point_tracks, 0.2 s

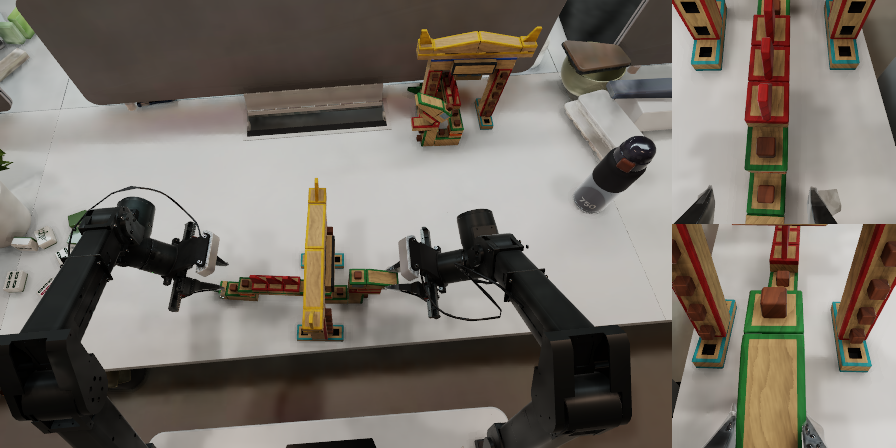R 108 106 834, -86 23 45, -1 -89 45, 31. L -227 100 838, 72 33 61, -3 89 -45, 44. Camera 903, -2 -46 -89
0: (453.2, 267.1, 0.781)
1: (392.8, 291.6, 0.823)
2: (391.0, 266.4, 0.846)
10: (158.8, 258.0, 0.764)
11: (216.3, 291.5, 0.823)
12: (221.2, 260.3, 0.852)

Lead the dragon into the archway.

0: (467.5, 270.2, 0.783)
1: (405.8, 292.8, 0.821)
2: (403.7, 273.4, 0.840)
10: (158.8, 258.0, 0.764)
11: (216.2, 291.9, 0.823)
12: (221.3, 260.0, 0.853)
